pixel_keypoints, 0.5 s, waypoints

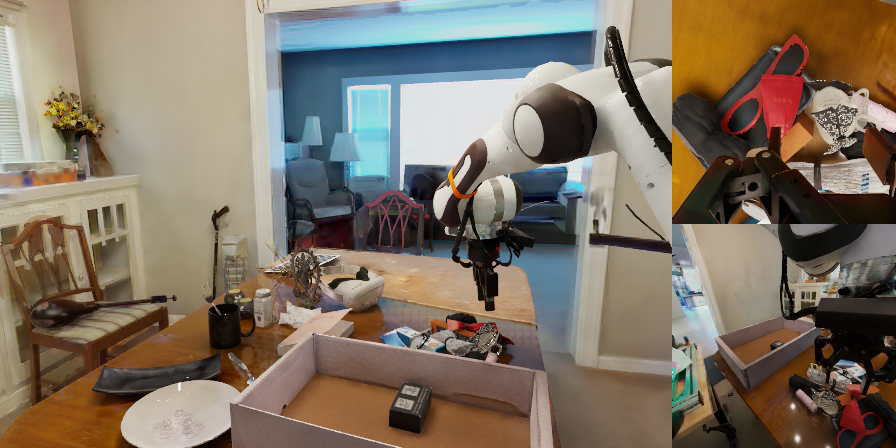R 371 193 1118, 12 97 19, -5 20 -98, 63. Camera 539, -1 -98 -19

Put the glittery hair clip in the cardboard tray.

R639550468643609474654628479
